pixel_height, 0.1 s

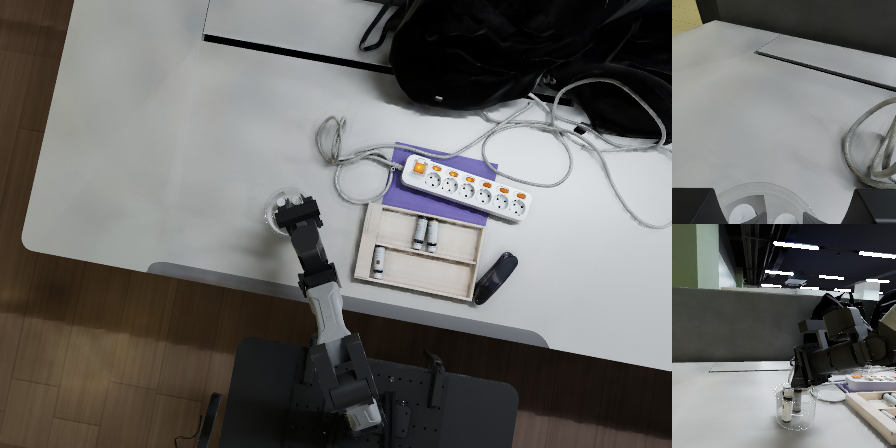R -109 1425 156, -30 40 87, 95 0 32, 29. Camera 1508, -1 100 7, 100 1 0

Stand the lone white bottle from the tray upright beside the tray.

R298200135509502504501
